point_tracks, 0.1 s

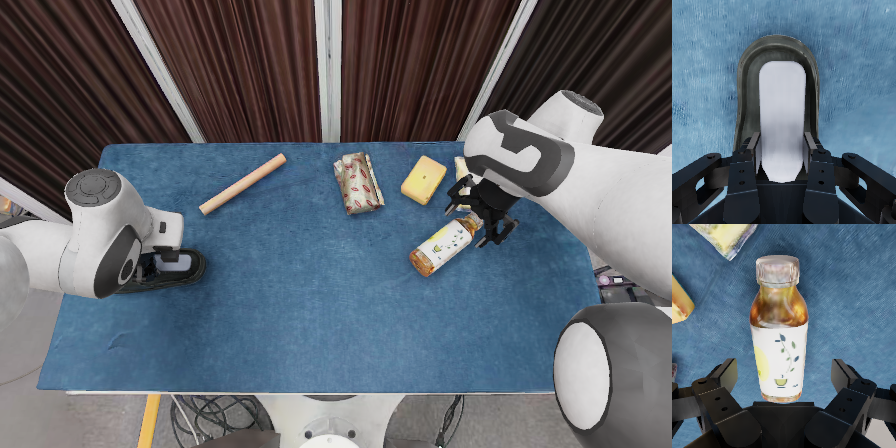R 271 8 848, -29 57 76, 60 73 -32, 82. L -384 79 851, -15 40 90, 5 92 -40, 35. Camera 883, -1 -39 -92
0: (498.4, 191.3, 0.756)
1: (447.6, 210.1, 0.864)
2: (481.6, 245.7, 0.831)
10: (138.1, 241.0, 0.742)
11: (152.9, 274.1, 0.840)
12: (156.3, 249.2, 0.862)

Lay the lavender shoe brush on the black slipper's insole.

0: (498.5, 191.3, 0.756)
1: (447.6, 210.1, 0.864)
2: (481.5, 245.6, 0.831)
10: (138.6, 240.2, 0.745)
11: (154.3, 264.9, 0.850)
12: (155.4, 255.9, 0.858)
